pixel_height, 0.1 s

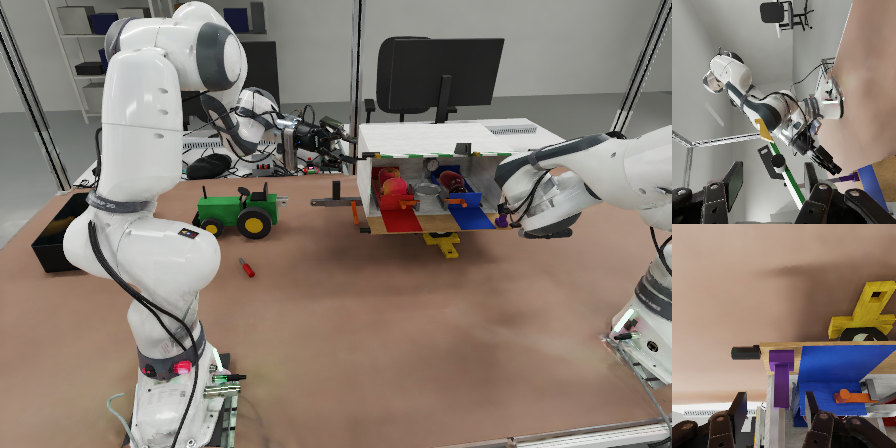R 505 555 965, -5 62 78, -100 2 -8, 52. L 49 378 964, 86 8 -51, -1 99 15, 55. Camera 723, 0 53 85, 100 -1 0

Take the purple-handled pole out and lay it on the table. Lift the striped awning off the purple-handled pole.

R506211156500501501500 L363153343500498500501
